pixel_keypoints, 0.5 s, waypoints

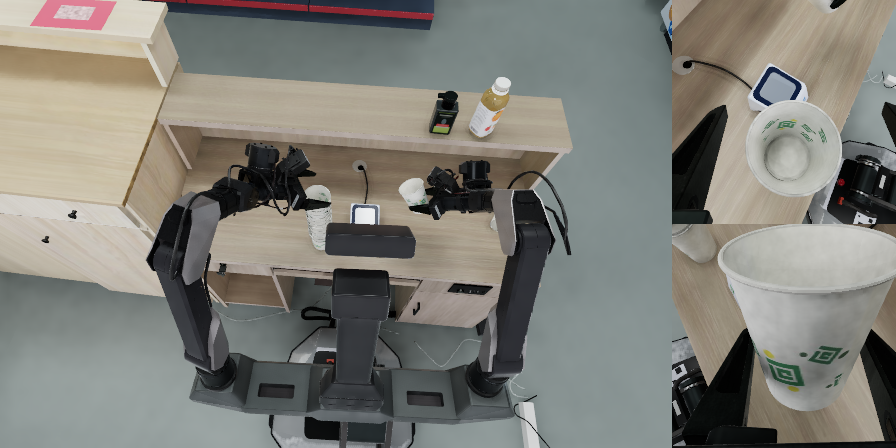R 234 -69 1116, -73 -4 69, 51 -70 50, 58. L -45 -90 976, 81 -3 58, 39 76 -51, 95. Camera 1158, 1 -46 -89

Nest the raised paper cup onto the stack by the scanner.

R610462477562469466572445464 L458429524509463500496413514
